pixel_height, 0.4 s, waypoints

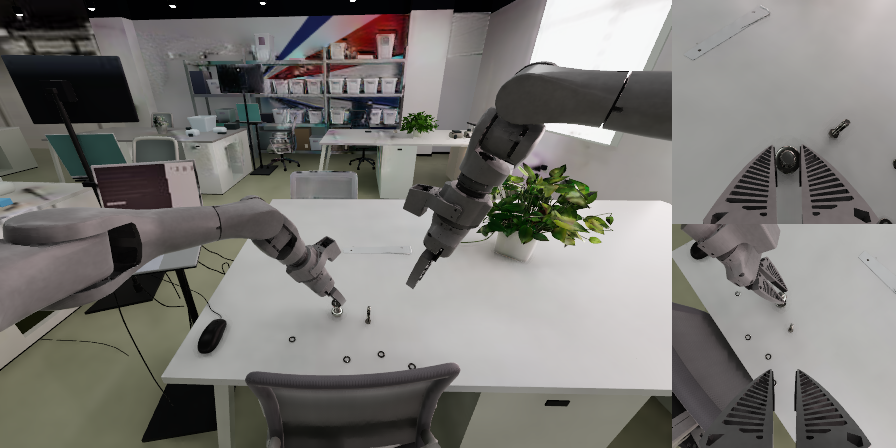R 180 391 493, -23 96 18, 63 0 78, 28. L 3 566 623, 39 85 35, 66 0 -75, 31. Base. Camera 630, 0 45 89, 100 0 0

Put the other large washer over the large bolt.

R415278240500500501501 L338301050498500502497 B500500500
